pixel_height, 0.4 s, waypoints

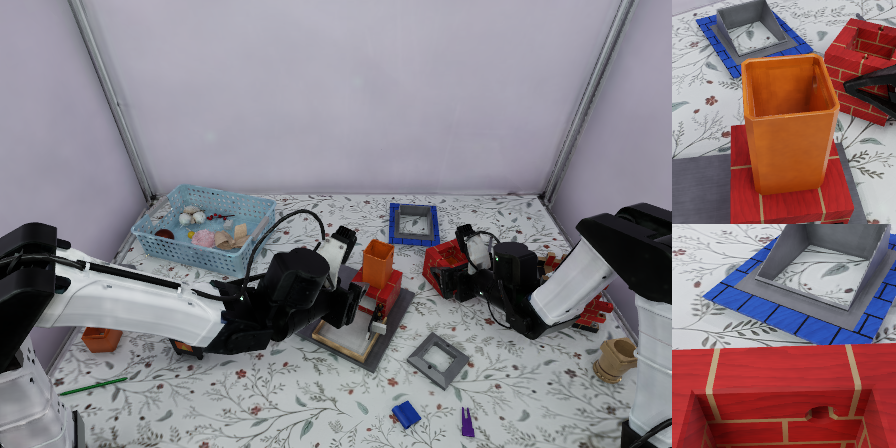R 249 630 607, -38 38 84, 91 0 42, 82. L 17 515 463, 56 39 73, 80 0 -60, 63. Camera 678, 0 64 77, 100 1 0

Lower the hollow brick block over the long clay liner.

R455250100501500500487 L348281164500500500501
